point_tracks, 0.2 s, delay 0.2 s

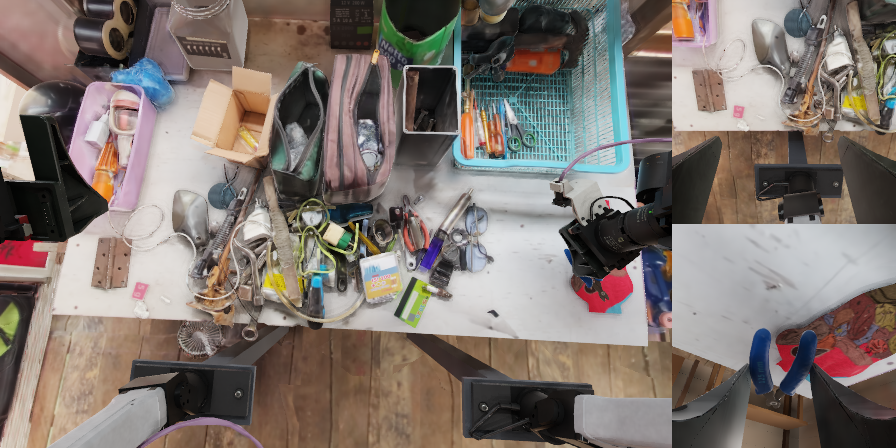R 466 73 624, -4 27 96, 84 -51 18, 44. L -291 -26 344, 3 -33 95, 100 5 -2, 87. Camera 706, -2 -18 -98
0: (644.7, 250.3, 0.509)
1: (573.2, 272.0, 0.619)
2: (597.3, 253.8, 0.630)
10: (-91.0, 243.0, 0.230)
11: (104.8, 201.4, 0.343)
12: (2.5, 196.2, 0.345)

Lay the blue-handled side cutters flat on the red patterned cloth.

0: (681.2, 268.6, 0.521)
1: (612.2, 271.7, 0.639)
2: (622.8, 273.5, 0.638)
10: (-91.1, 243.0, 0.230)
11: (104.7, 201.4, 0.343)
12: (2.4, 196.2, 0.345)
